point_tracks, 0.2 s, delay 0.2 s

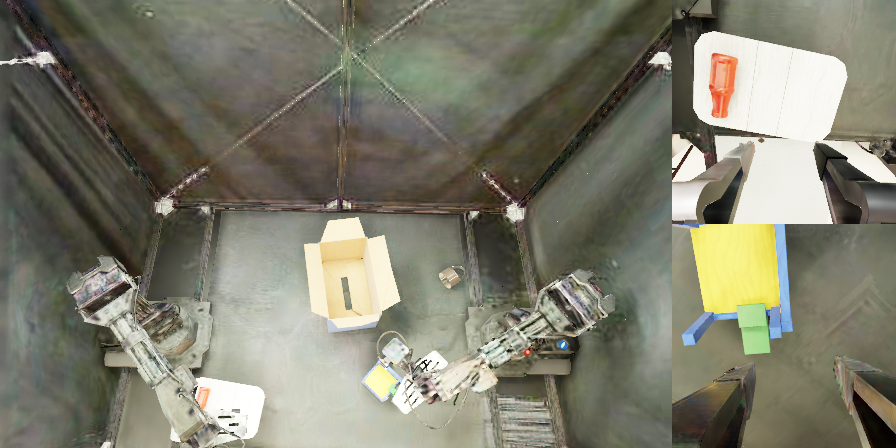R 178 389 1018, -14 30 94, 70 -64 31, 40. L -259 449 934, -1 42 91, 100 -3 3, 51. Camera 1239, 1 -44 -90
0: (424.6, 384.2, 0.904)
1: (400.2, 390.2, 1.008)
2: (415.8, 371.9, 1.027)
10: (207.9, 422.3, 0.826)
11: (237.8, 420.9, 0.935)
12: (206.4, 422.1, 0.933)

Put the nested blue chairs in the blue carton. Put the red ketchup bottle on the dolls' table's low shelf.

0: (417.0, 381.2, 0.905)
1: (397.0, 392.4, 1.005)
2: (412.8, 373.8, 1.025)
10: (188.0, 413.2, 0.843)
11: (220.1, 411.0, 0.954)
12: (189.3, 408.4, 0.956)
